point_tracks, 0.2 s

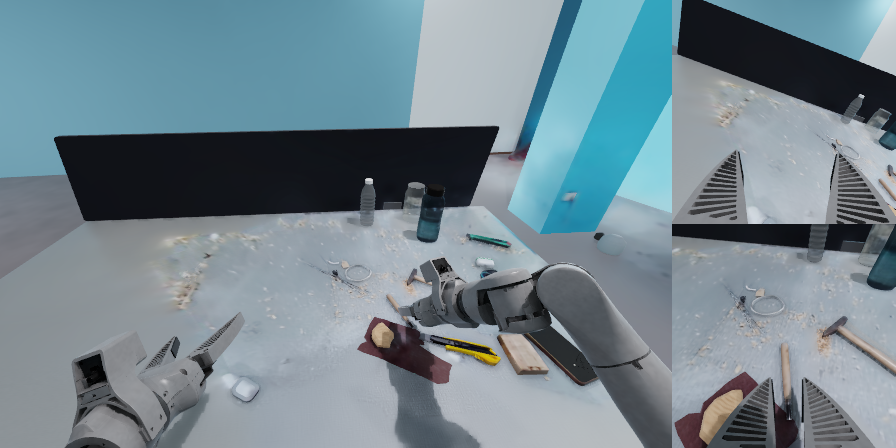R 191 221 709, -21 33 92, 94 -18 28, 36. L -235 196 495, -1 -16 99, 93 -36 -5, 119. Base. Camera 607, -1 -86 -51
0: (433.9, 305.8, 0.599)
1: (399.7, 311.3, 0.702)
2: (418.4, 305.6, 0.717)
10: (167.8, 378.7, 0.376)
11: (242.2, 318.4, 0.492)
12: (172.8, 344.0, 0.498)
base: (0.000, 0.000, 0.000)

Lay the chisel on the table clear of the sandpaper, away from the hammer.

0: (430.9, 305.6, 0.606)
1: (397.0, 312.0, 0.707)
2: (415.8, 306.0, 0.723)
10: (167.8, 378.8, 0.376)
11: (242.1, 318.5, 0.492)
12: (172.9, 344.1, 0.498)
